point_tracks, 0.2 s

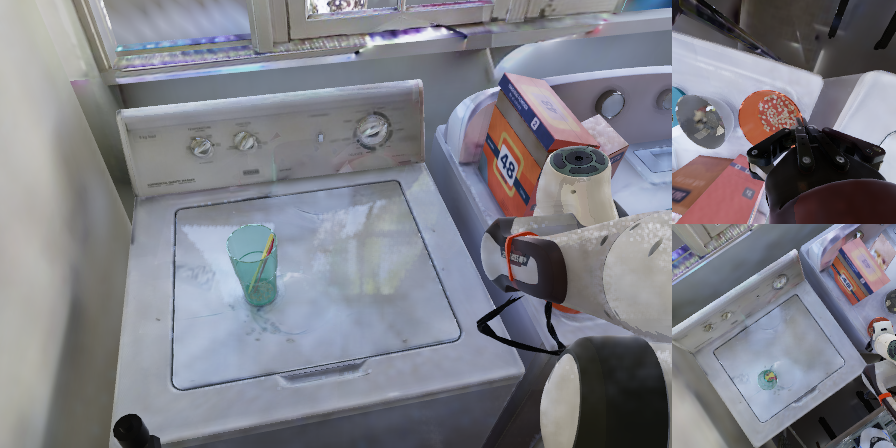R 385 122 921, 22 60 77, -87 49 -13, 4. Camera 804, 0 -68 -73
0: (557.2, 255.1, 0.828)
1: (555.2, 288.5, 0.922)
2: (544.4, 295.2, 0.919)

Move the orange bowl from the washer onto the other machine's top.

0: (558.9, 254.8, 0.842)
1: (556.9, 286.7, 0.937)
2: (547.6, 292.2, 0.935)
